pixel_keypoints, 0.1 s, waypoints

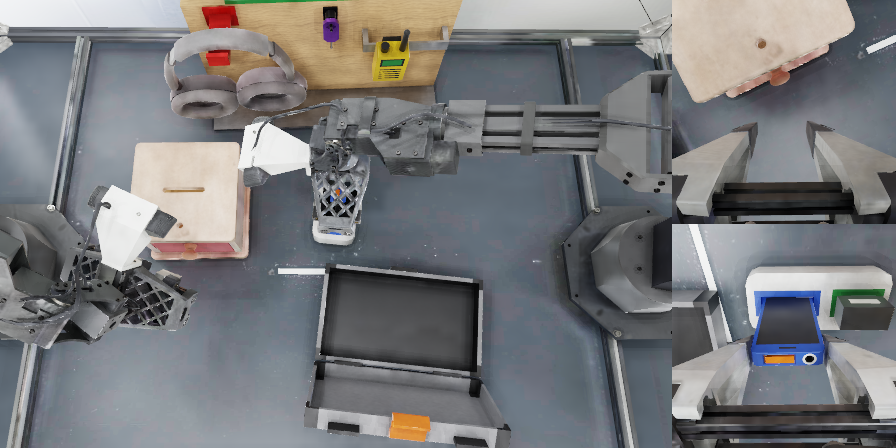R 3 -39 733, -2 29 96, 8 -95 29, 52. L -231 70 670, 15 -9 98, 91 39 -11, 40. Camera 792, 1 -30 -96

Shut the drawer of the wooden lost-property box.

R504411508502490510505434503 L267619490346602491303571493
